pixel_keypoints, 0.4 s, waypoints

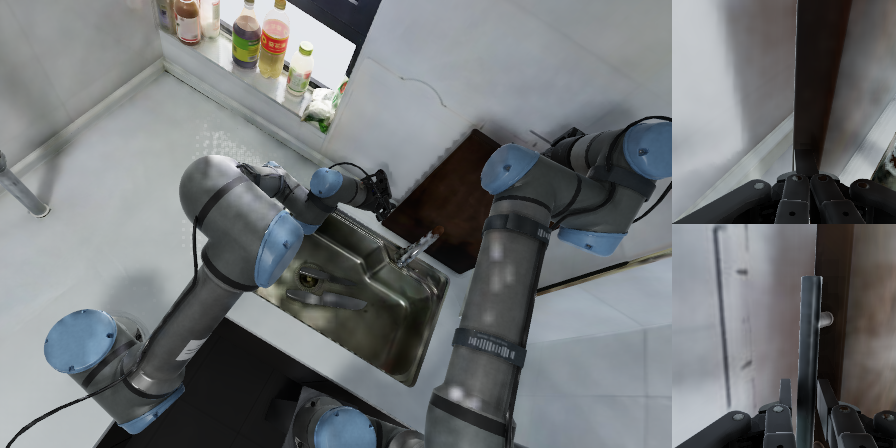R 441 -136 771, 4 -12 99, -52 85 12, 19. L 175 -56 1115, 68 16 72, 17 91 -37, 0. Camera 1210, 28 -41 -87

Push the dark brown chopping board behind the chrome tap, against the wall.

R735403501706398501697418501 L533463501557479501555471501
